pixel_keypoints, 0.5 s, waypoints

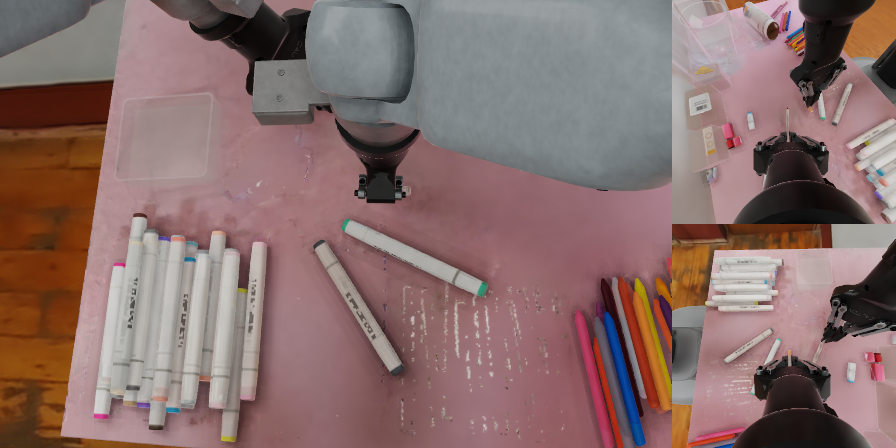R 47 -34 882, 7 27 96, 6 -96 27, 8. L 11 -113 916, 59 41 69, -48 87 -11, 8. Camera 855, -28 -27 -92

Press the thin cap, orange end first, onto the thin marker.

R576324501575403504581375500 L431210506503323506512297505
